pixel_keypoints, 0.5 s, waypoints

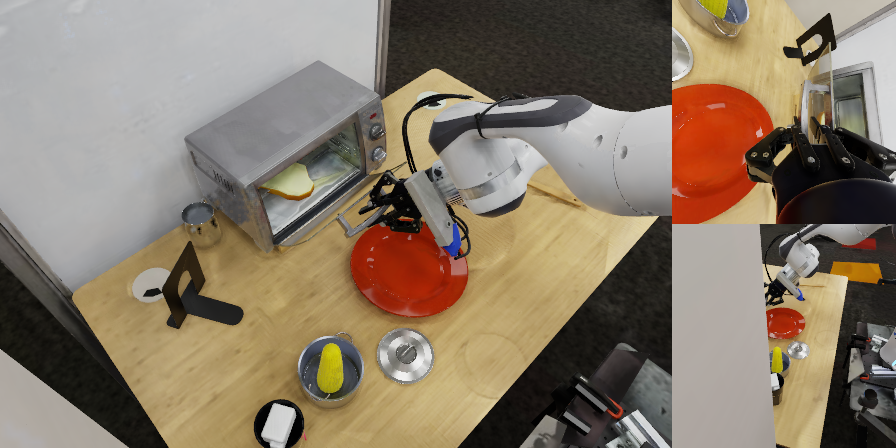R 66 -16 961, -77 33 55, -53 -82 -24, 26. Camera 902, 0 -62 -78

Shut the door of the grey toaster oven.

R553379471517444474504421484
